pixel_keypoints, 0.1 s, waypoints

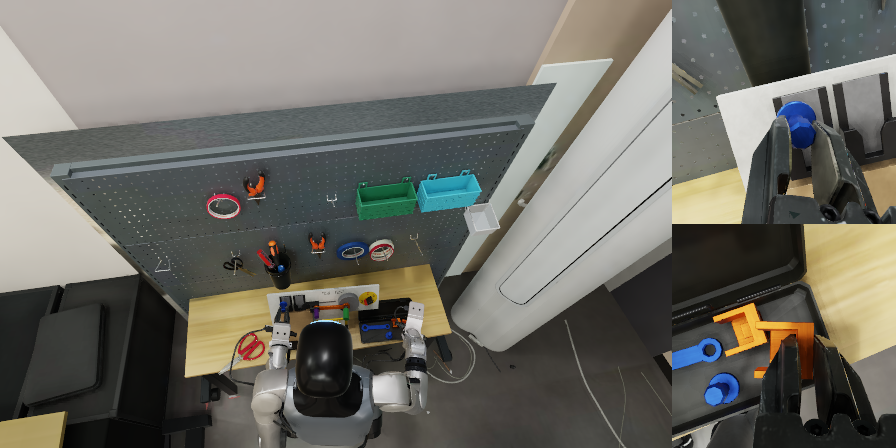R 266 364 1274, 15 -2 99, 97 22 -14, 9. L -172 278 1150, 1 -78 62, 93 23 28, 15. Camera 1328, 0 -57 -82

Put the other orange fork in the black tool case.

R577668498572651498577653499 L445682501452627499446626503
